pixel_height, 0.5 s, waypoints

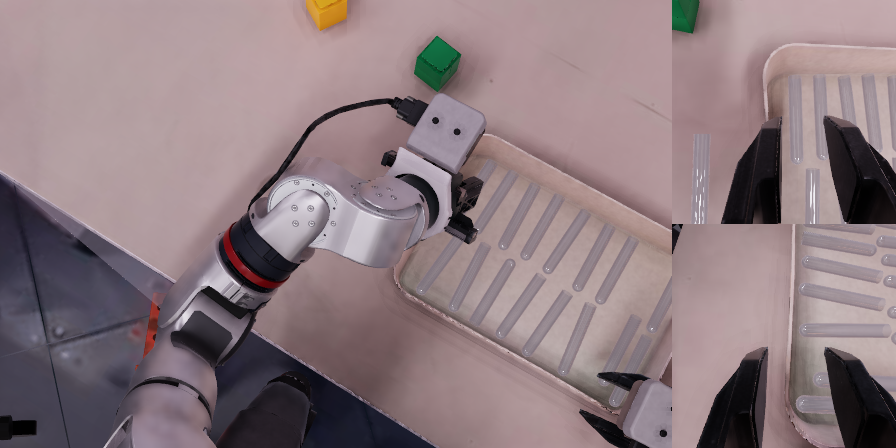R 235 874 72, -64 64 43, 45 -14 88, 32. L 117 856 269, 51 74 44, 81 -24 -54, 24. Camera 922, 0 97 26, 100 0 0

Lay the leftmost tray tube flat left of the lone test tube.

R598400044499500500499 L460183062500500502499
